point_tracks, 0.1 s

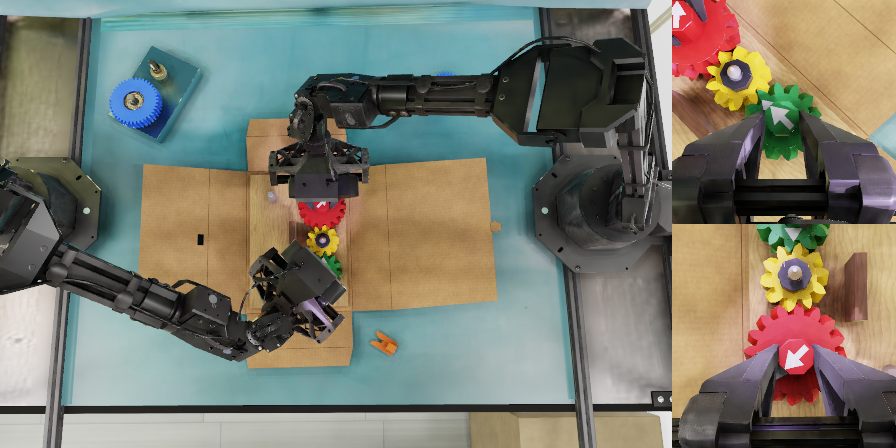R -24 -38 794, 2 64 77, -100 2 1, 24. L -25 80 770, 44 -32 84, 72 69 -11, 24. Camera 823, 0 -18 -98
0: (318.0, 145.6, 0.702)
1: (334.8, 200.6, 0.794)
2: (308.5, 201.3, 0.794)
10: (280.1, 308.9, 0.669)
11: (330.0, 283.2, 0.767)
12: (310.6, 264.2, 0.772)

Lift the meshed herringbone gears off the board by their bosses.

0: (318.3, 140.3, 0.699)
1: (327.2, 195.9, 0.792)
2: (315.1, 196.1, 0.792)
10: (278.7, 312.2, 0.664)
11: (324.5, 281.5, 0.763)
12: (315.7, 272.6, 0.765)
